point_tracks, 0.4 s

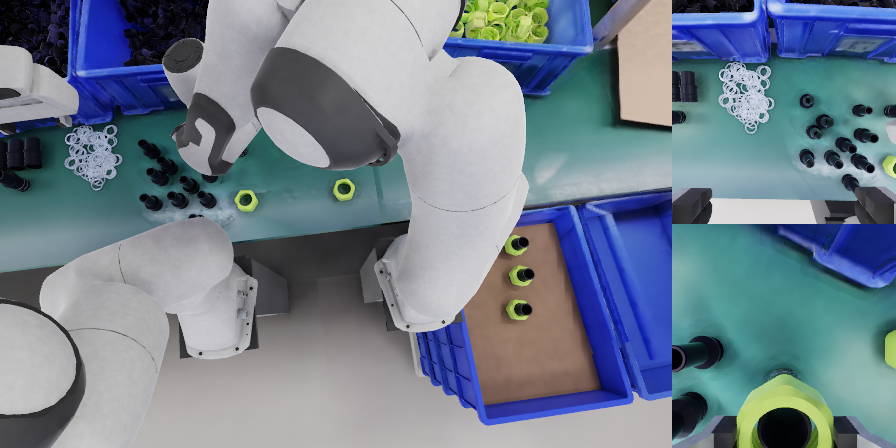R -238 -200 853, 1 23 97, 86 -50 11, 47. L -501 -167 615, 0 23 97, 99 -14 4, 78. Camera 865, 0 -23 -97
0: (216.2, 110.0, 0.737)
1: (220.0, 144.5, 0.850)
2: (245.7, 130.7, 0.857)
10: (-35.3, 80.0, 0.498)
11: (65.0, 120.0, 0.616)
12: (5.0, 127.8, 0.613)

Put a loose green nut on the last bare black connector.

0: (216.6, 111.3, 0.741)
1: (222.2, 144.1, 0.855)
2: (243.6, 132.7, 0.861)
10: (-35.1, 80.2, 0.498)
11: (65.1, 120.0, 0.617)
12: (5.1, 127.8, 0.613)
